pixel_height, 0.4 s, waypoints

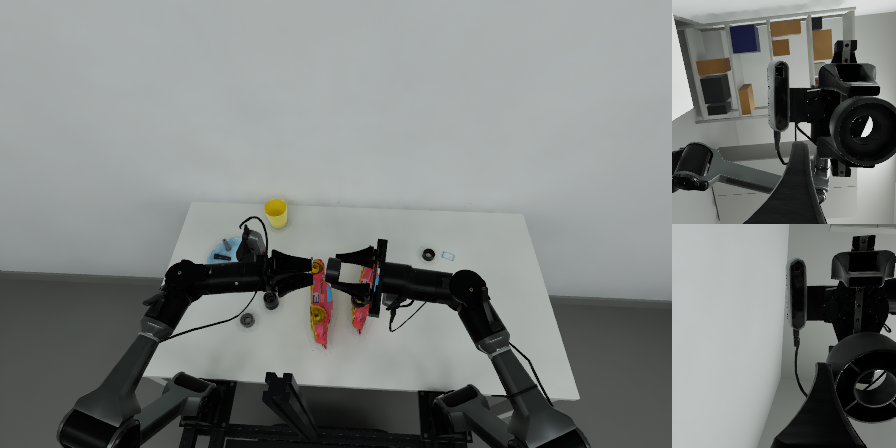R 4 591 304, -98 6 18, -17 9 -98, 46. L -61 600 308, 100 2 8, 3 -100 -9, 65. Camera 1023, -1 82 57, 100 1 0

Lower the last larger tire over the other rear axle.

R340271432500500500489 L326270433499497496501
